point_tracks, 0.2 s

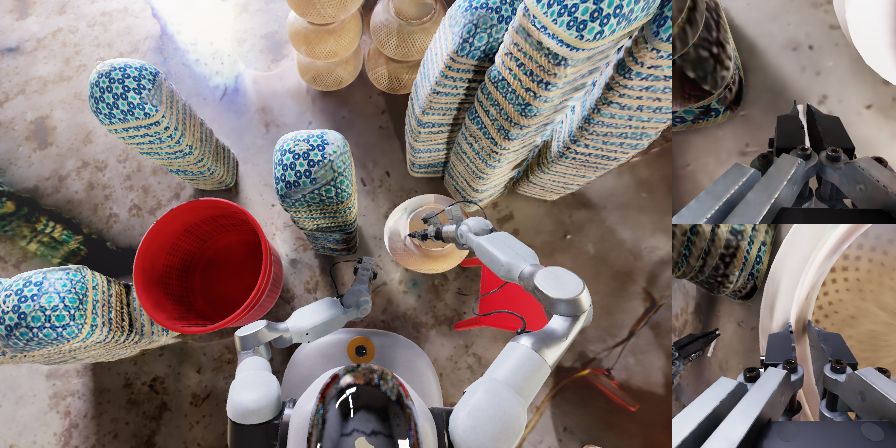R 290 42 1322, -52 6 86, 82 -24 51, 10. L 135 148 1398, 21 -38 90, 97 22 -14, 6. Camera 1507, -6 -30 -95
0: (433.6, 233.7, 1.219)
1: (407.5, 235.7, 1.314)
2: (413.0, 233.7, 1.330)
10: (364.8, 274.9, 1.290)
11: (371.8, 260.6, 1.396)
12: (365.7, 259.1, 1.400)

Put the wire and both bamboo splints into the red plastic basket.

0: (431.3, 238.2, 1.215)
1: (406.2, 239.4, 1.313)
2: (409.9, 238.0, 1.323)
10: (361.8, 278.3, 1.264)
11: (368.1, 262.6, 1.370)
12: (363.3, 261.6, 1.373)
